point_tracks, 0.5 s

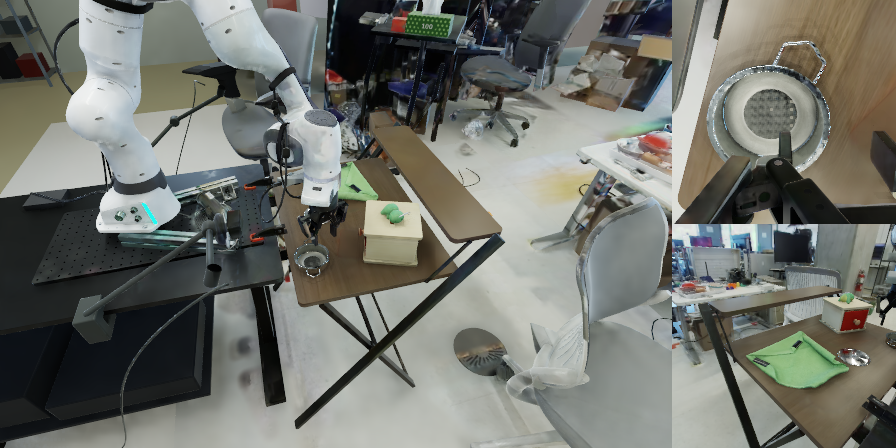R -33 36 963, -1 75 66, 82 -37 43, 57. Camera 733, 0 -75 -66
0: (323.2, 202.2, 0.884)
1: (312.1, 242.7, 0.946)
2: (335.6, 231.7, 0.979)

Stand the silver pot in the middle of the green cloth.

0: (323.5, 209.0, 0.898)
1: (315.8, 246.9, 0.965)
2: (332.6, 239.1, 0.988)
